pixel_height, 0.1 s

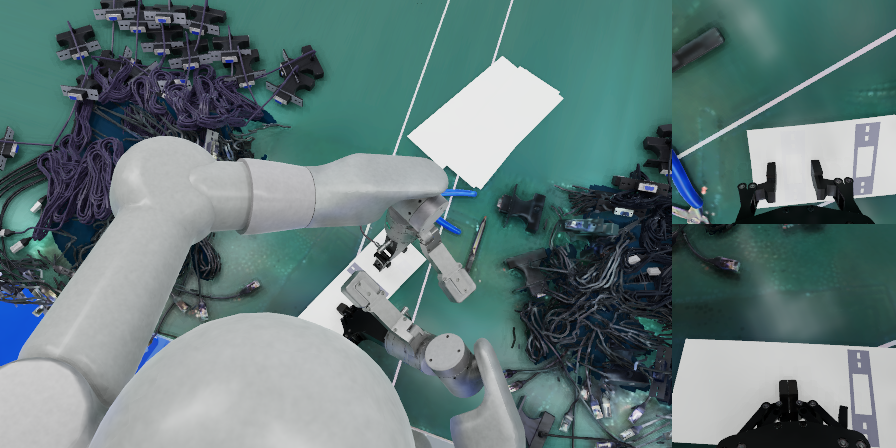R 15 1032 240, -61 64 47, 61 0 79, 0. L 104 1026 341, 0 100 1, -74 0 -68, 33. Camera 1044, 0 93 36, 100 0 0

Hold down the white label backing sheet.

R345311010500500500500 L395255014500500500499
